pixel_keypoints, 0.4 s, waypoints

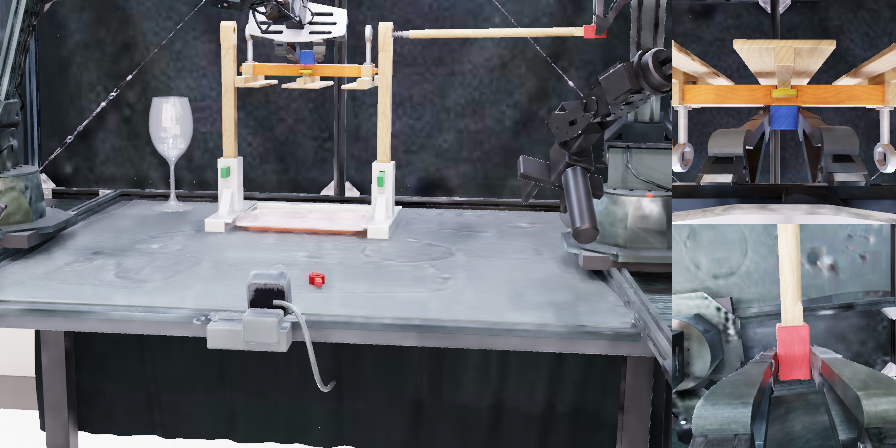R 404 -302 1525, -34 91 24, 18 -18 97, 19. L -46 -273 1604, 14 26 95, -99 -4 16, 24. Camera 321, 1 -98 -19

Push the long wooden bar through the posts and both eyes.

R786115501756206507755206495 L459197500466247499478247501
